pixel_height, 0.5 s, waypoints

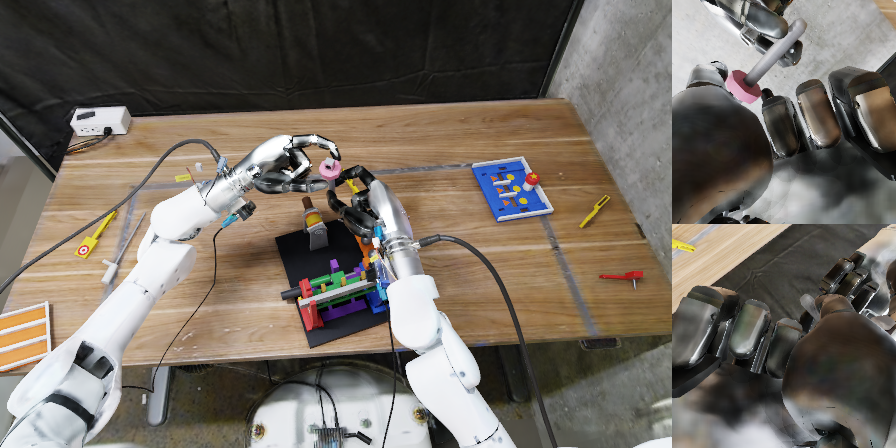R -8 592 472, -84 22 50, -50 5 -86, 9, tips -13 -156 235, -15 -173 236, 3 -143 142, 23 -147 143, 40 -148 124. L -12 542 465, 92 2 -40, 40 -13 91, 42, tips -46 141 233, -46 194 233, -19 151 138, 1 153 133, 18 163 120. Camera 875, 0 83 55, 100 0 0

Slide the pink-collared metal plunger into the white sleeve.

R332188283499499499491t499501501i500500500m500500500r500500500 L330171335500500501458t502505499i502494499m500500500
